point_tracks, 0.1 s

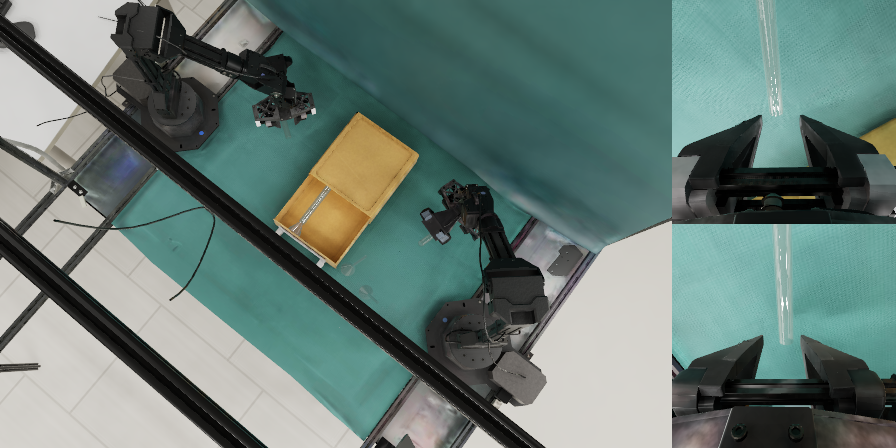R 311 -17 1502, 0 23 97, -56 -80 19, 36. L -127 -264 1536, 2 22 97, 97 -22 3, 35. Camera 1509, 0 -21 -98
0: (468.7, 205.1, 1.385)
1: (464.9, 226.3, 1.497)
2: (451.6, 208.5, 1.507)
10: (282.3, 102.8, 1.419)
11: (297.5, 120.0, 1.537)
12: (276.8, 124.6, 1.535)

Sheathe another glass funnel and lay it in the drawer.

0: (468.6, 205.1, 1.385)
1: (464.8, 226.1, 1.497)
2: (451.6, 208.6, 1.507)
10: (282.4, 103.9, 1.434)
11: (296.8, 120.5, 1.553)
12: (276.1, 125.6, 1.549)
